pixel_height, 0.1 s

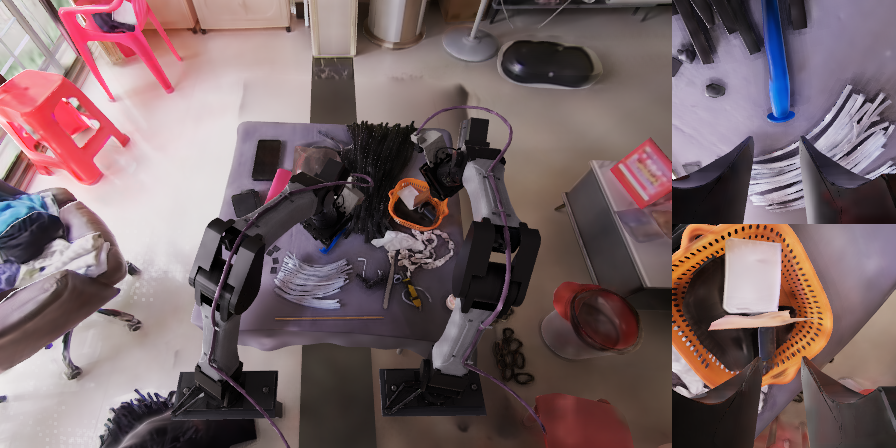R 252 758 547, -24 83 50, 78 -14 61, 29. L -43 826 439, 17 97 18, 73 0 -69, 33. Camera 886, -1 86 51, 100 1 0

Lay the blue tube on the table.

R437190128500500500499 L325240054500500500501
